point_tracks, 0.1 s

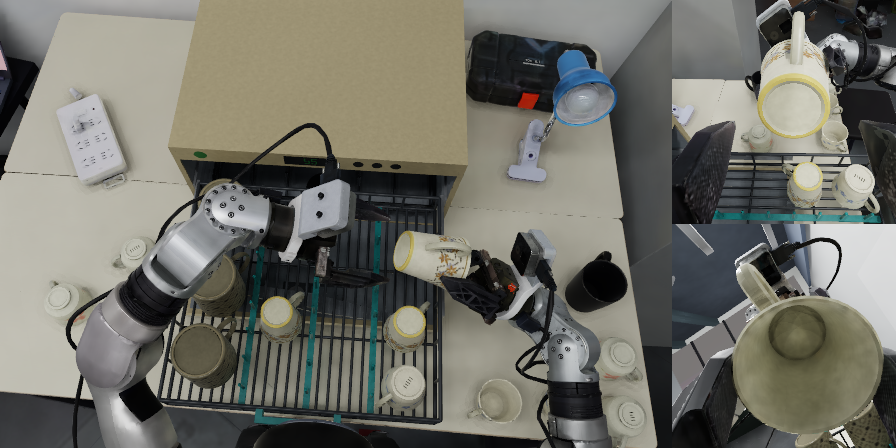R 125 44 648, -81 -42 -40, -9 -60 80, 65. L 50 27 623, 93 21 29, -8 91 -40, 69. Camera 958, 0 -40 -92
0: (512.8, 299.2, 0.696)
1: (451.7, 286.8, 0.614)
2: (434.2, 239.6, 0.682)
10: (277.2, 225.6, 0.588)
11: (378.4, 285.8, 0.605)
12: (382.1, 211.7, 0.641)

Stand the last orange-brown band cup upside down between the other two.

0: (513.2, 299.2, 0.695)
1: (450.2, 282.6, 0.619)
2: (435.7, 243.8, 0.674)
10: (277.2, 225.7, 0.588)
11: (378.4, 285.9, 0.605)
12: (382.1, 211.7, 0.641)
